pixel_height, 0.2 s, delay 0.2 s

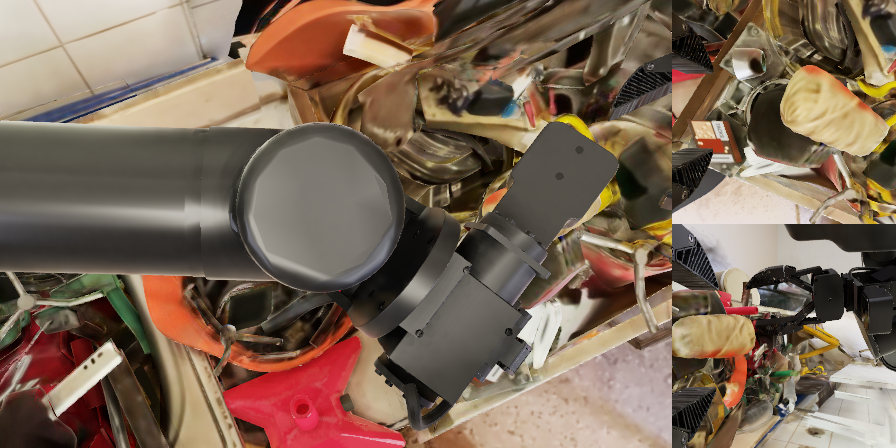R 259 502 264, -90 26 -34, -35 0 94, 84. L 105 557 139, 18 96 23, 78 0 -63, 67. Camera 792, 0 93 37, 100 0 0

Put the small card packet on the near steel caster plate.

done
